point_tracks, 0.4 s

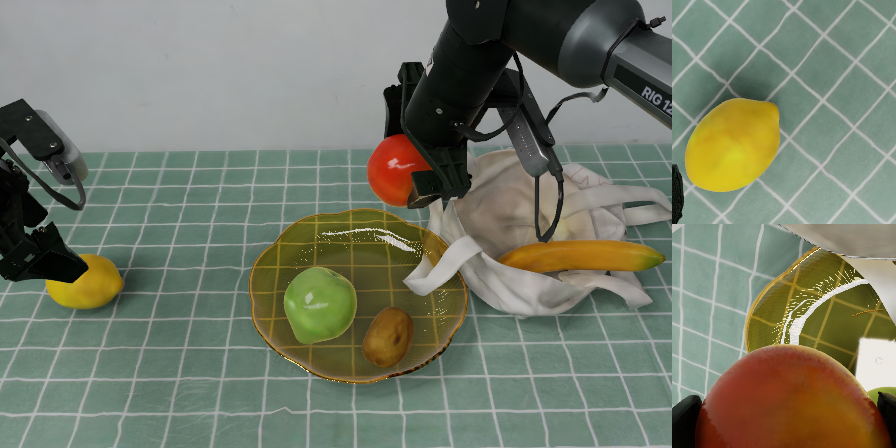R 77 -56 585, -20 47 86, 23 88 -42, 71. L -274 16 542, 30 45 84, 66 54 -52, 88. Camera 546, -2 -70 -72
0: (453.0, 92.3, 0.482)
1: (397.5, 134.2, 0.604)
2: (422.6, 207.6, 0.566)
10: (-59.2, 175.6, 0.441)
11: (75.1, 273.4, 0.514)
12: (30.7, 210.5, 0.571)

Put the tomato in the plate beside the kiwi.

0: (398.7, 143.4, 0.520)
1: (363.3, 183.9, 0.642)
2: (389.2, 247.3, 0.600)
10: (-59.0, 175.7, 0.441)
11: (75.0, 273.6, 0.514)
12: (30.7, 210.9, 0.571)
